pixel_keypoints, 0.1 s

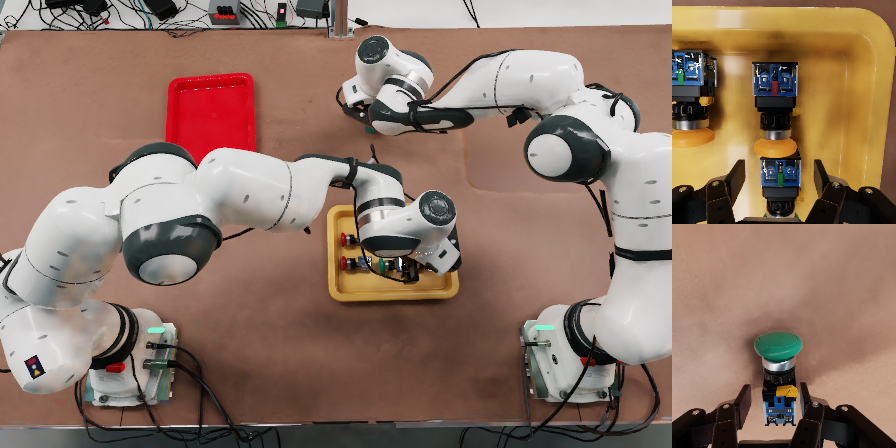R 136 -325 1200, 15 15 98, -85 -48 20, 51. L 175 103 1033, -1 39 92, 4 92 -39, 68. Camera 1032, -1 -35 -94

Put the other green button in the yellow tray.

R540311503547341506538334499 L577528465571573474567527468
